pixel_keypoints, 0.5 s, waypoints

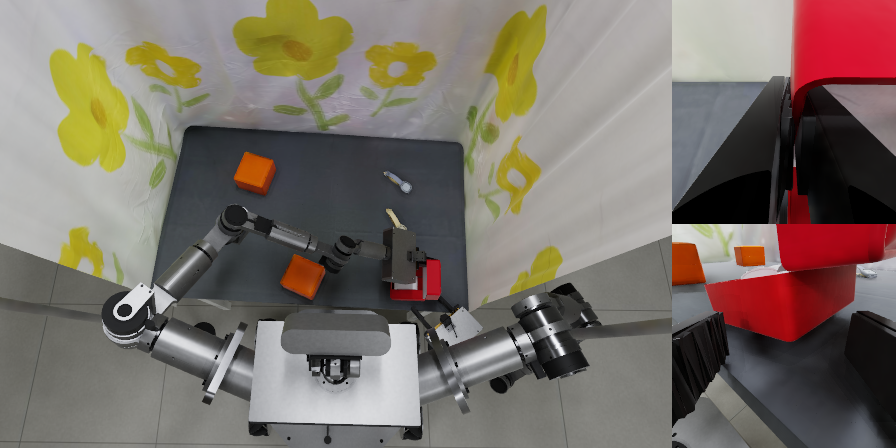R 269 237 1266, -62 -69 37, 78 -60 19, 72. L 275 113 1207, 84 21 49, -6 95 -30, 2. Camera 1301, 0 -30 -95

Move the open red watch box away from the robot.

R617663500578630501599603499 L556539491589554492589547490
